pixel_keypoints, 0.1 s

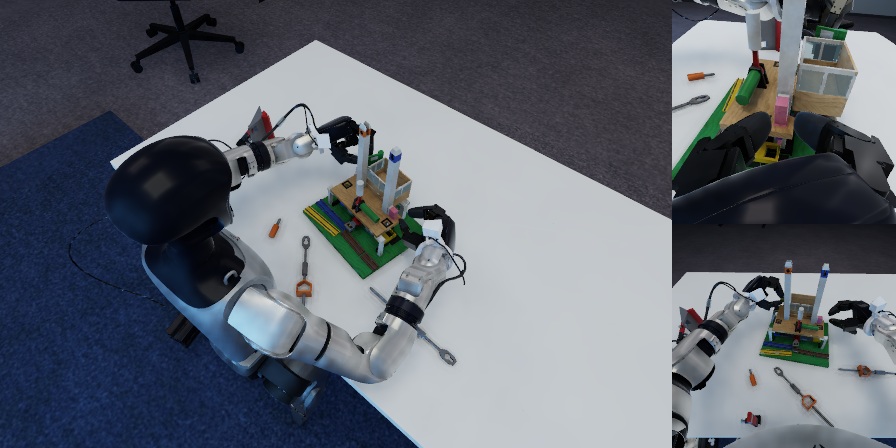R 147 -10 861, -66 -41 62, 71 -62 35, 19, tips -12 71 128, -12 97 125, -49 43 59. L 69 -149 935, 70 68 21, 71 -66 -25, 9, tips 5 74 124, 6 90 130, 46 40 57. Camera 794, 0 -58 -81

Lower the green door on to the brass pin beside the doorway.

R619531500563502499577483501i500500500 L493346505533400506527409504i500500500
